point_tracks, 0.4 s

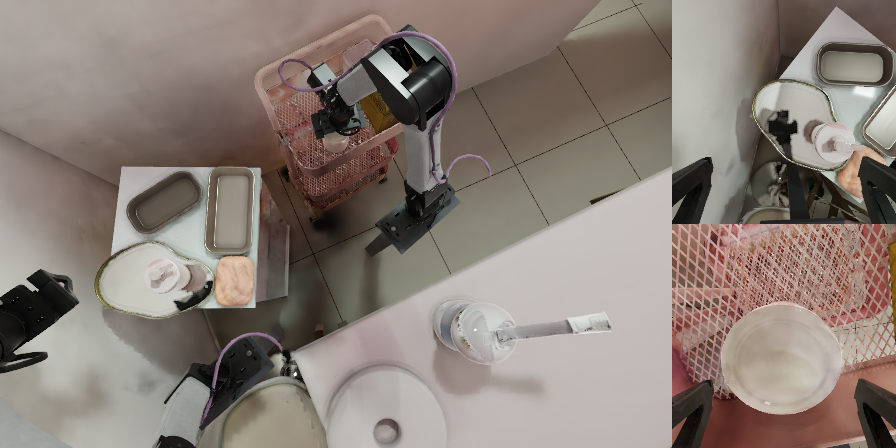R 3 -278 977, -6 2 100, 97 -25 7, 89. L -461 120 519, -30 -19 93, 78 -61 13, 90. Camera 969, 3 -18 -98
0: (340.3, 113.7, 0.857)
1: (319.0, 132.5, 0.973)
2: (355.2, 123.7, 0.980)
10: (-15.0, 342.0, 0.407)
11: (68.6, 279.2, 0.526)
12: (5.0, 324.7, 0.512)

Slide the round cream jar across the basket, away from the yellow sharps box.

0: (339.0, 116.6, 0.880)
1: (318.5, 134.9, 0.997)
2: (354.1, 126.0, 1.003)
